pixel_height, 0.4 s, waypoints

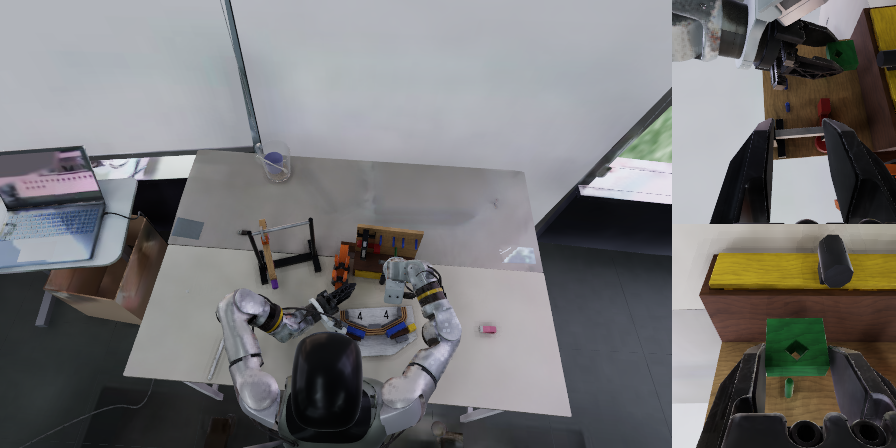R 163 1035 475, 6 87 48, -99 0 12, 33. L 40 984 386, 82 2 57, -7 100 5, 26. Camera 1136, 0 86 51, 100 0 0

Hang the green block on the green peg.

R395262107502500500467 L352289152500500500501
